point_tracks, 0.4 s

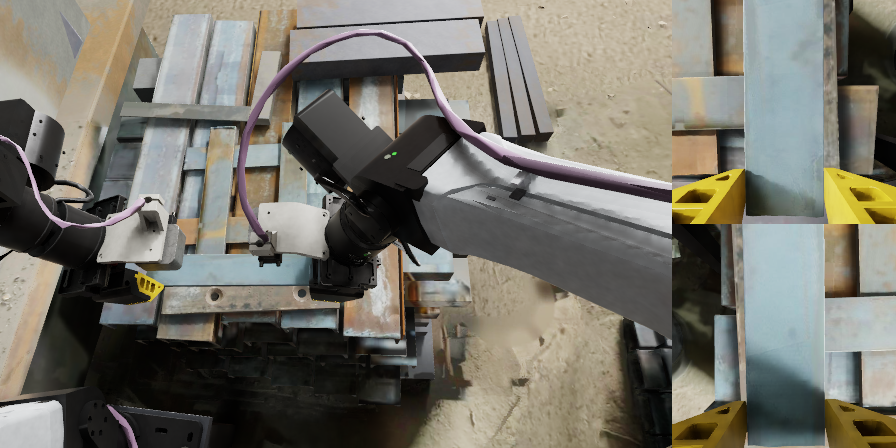R -16 49 515, -35 39 85, 0 -91 42, 39. L -215 52 525, 45 37 81, 1 91 -42, 39. Camera 554, -5 -41 -91
0: (364.5, 226.0, 0.413)
1: (322.5, 290.3, 0.503)
2: (322.9, 242.6, 0.527)
10: (58.1, 232.6, 0.427)
11: (151.2, 292.0, 0.513)
12: (159.3, 245.1, 0.537)

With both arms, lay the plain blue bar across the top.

0: (363.7, 164.0, 0.428)
1: (322.8, 224.4, 0.524)
2: (322.5, 209.5, 0.533)
10: (69.3, 174.1, 0.443)
11: (161.1, 226.9, 0.535)
12: (163.6, 212.2, 0.544)
